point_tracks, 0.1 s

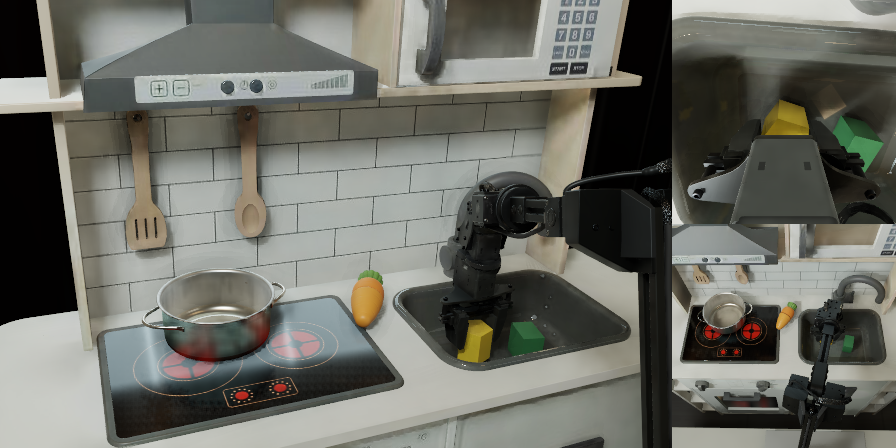R 162 128 797, -4 92 39, 91 -13 40, 37. Camera 455, 3 -92 -38
0: (486.6, 239.5, 0.750)
1: (453.4, 337.0, 0.785)
2: (493.4, 327.7, 0.808)

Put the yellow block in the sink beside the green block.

0: (486.0, 246.2, 0.753)
1: (447.4, 344.3, 0.785)
2: (496.9, 333.0, 0.813)
